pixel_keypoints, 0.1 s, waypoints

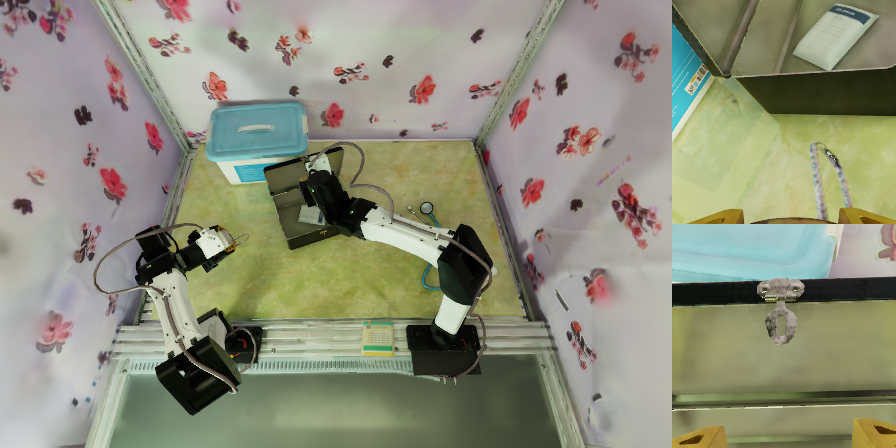R -62 -127 881, -33 -56 76, 93 -32 17, 40. L -291 39 860, 55 -37 75, 55 84 1, 29. Camera 950, 0 -50 -87

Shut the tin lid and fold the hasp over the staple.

R487461506466433506483425504 L354551499398531500390512500
